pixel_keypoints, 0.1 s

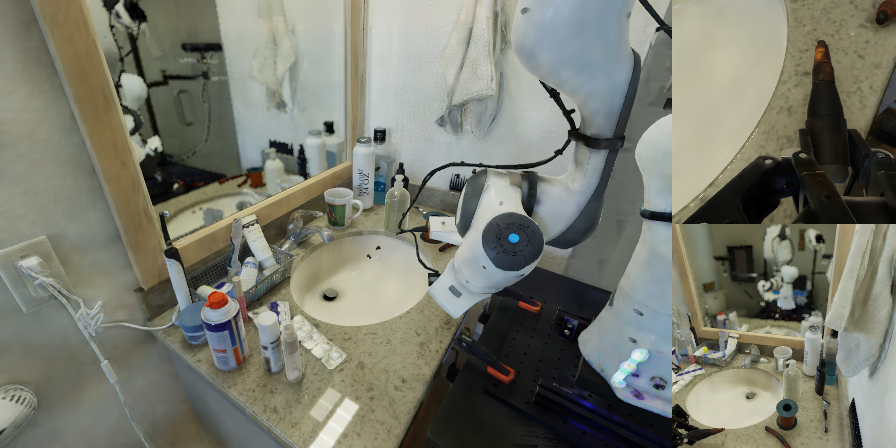R 260 142 719, 13 36 93, 99 4 -15, 31. Camera 524, -2 -88 -48

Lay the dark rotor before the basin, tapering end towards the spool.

R625593514608608507617609514
